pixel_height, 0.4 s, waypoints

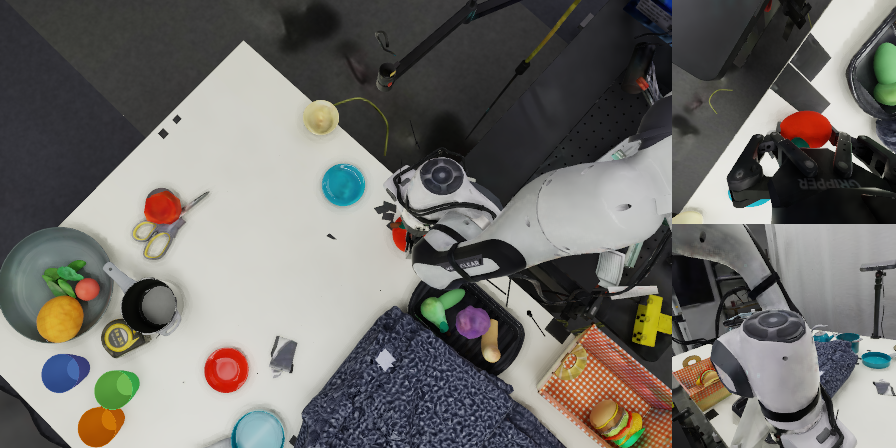R 168 1191 142, -1 99 -15, -8 -16 -98, 75. Camera 1215, 0 99 14, 100 0 0

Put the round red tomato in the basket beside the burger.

R419236099500494499460
